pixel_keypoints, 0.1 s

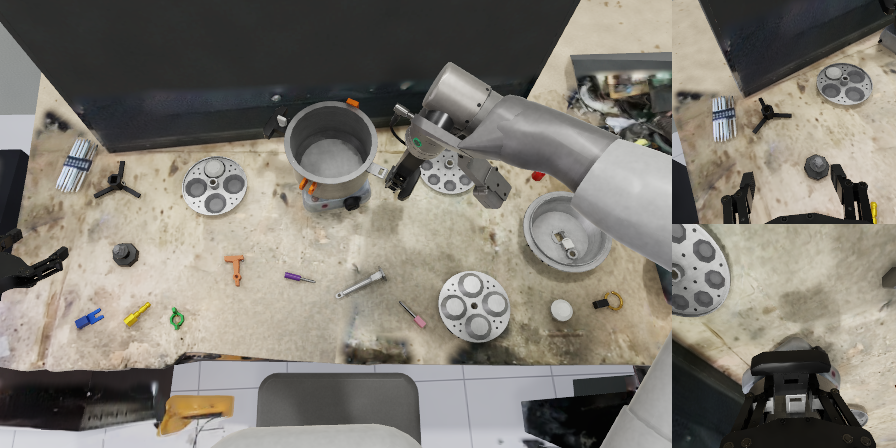R 102 -81 795, -17 23 96, -48 83 -29, 30. L -443 31 712, 28 -52 81, 94 34 -11, 72. Camera 849, 0 -34 -94

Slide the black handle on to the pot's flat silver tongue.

R587392497563424492558438503
